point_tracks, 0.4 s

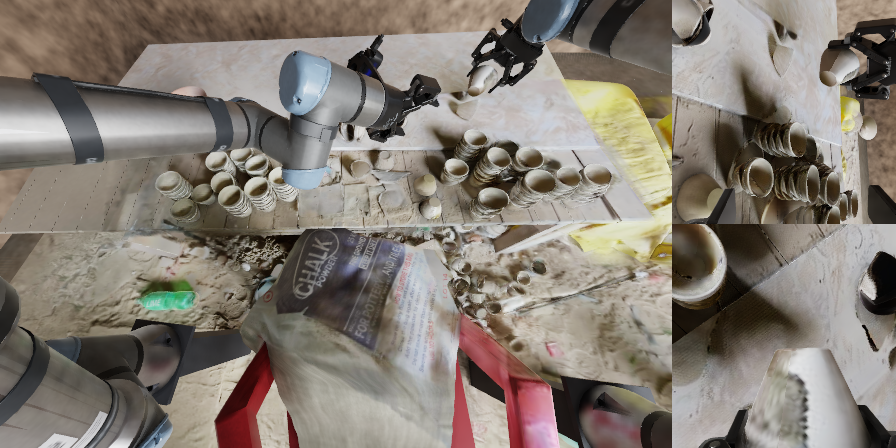R 413 -406 618, -18 23 96, -80 -61 -1, 75. L 188 -239 487, 78 -15 61, 54 -35 -76, 88. Camera 584, -6 -41 -91
0: (522.1, 38.2, 0.504)
1: (493.0, 92.4, 0.619)
2: (466.9, 72.3, 0.618)
10: (385.4, 108.6, 0.413)
11: (440.8, 99.5, 0.446)
12: (400.7, 134.3, 0.528)

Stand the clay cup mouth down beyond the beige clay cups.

0: (514.6, 45.1, 0.503)
1: (477.8, 94.7, 0.615)
2: (464.4, 80.8, 0.615)
